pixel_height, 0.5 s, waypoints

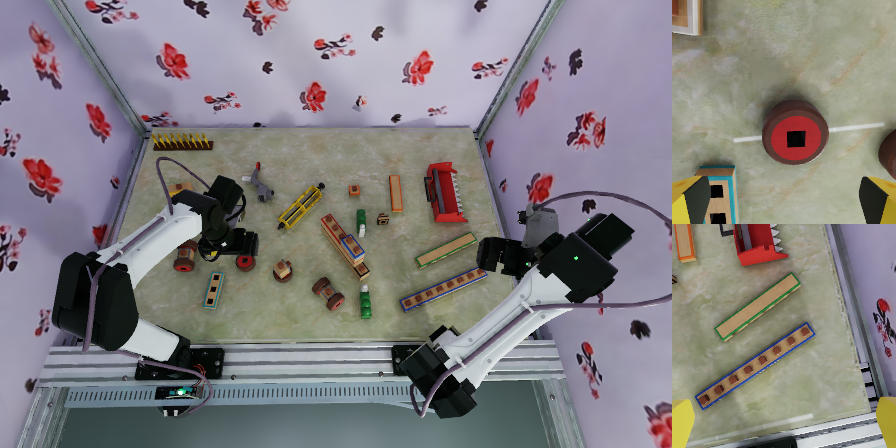R 361 632 279, 9 85 52, 99 0 -17, 93. L -240 832 376, 8 99 7, 100 -8 -5, 77. Camera 912, 2 88 48, 100 -2 0

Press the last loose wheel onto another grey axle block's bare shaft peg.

R512257280 L242254067492500509501
